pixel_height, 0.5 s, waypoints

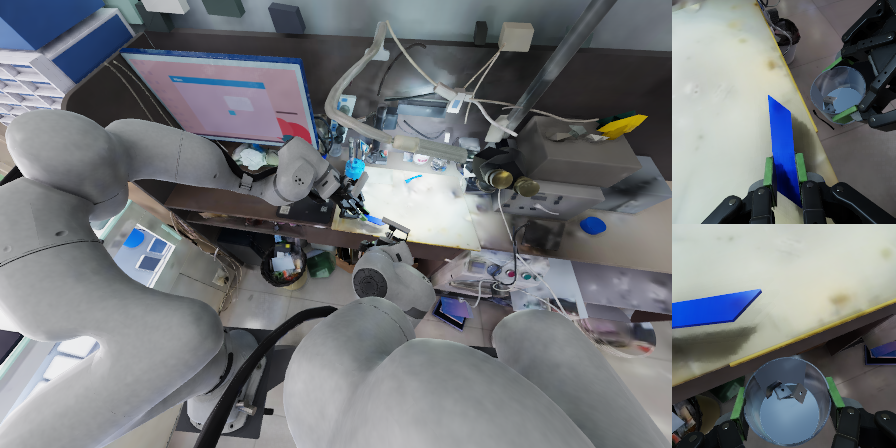R 138 718 280, 25 81 54, 90 0 -43, 69. L 77 675 389, 67 68 -29, -39 -1 -92, 21. Camera 724, -3 88 47, 100 3 0

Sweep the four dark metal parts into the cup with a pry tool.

R378242055499500500460 L345209047500489500479
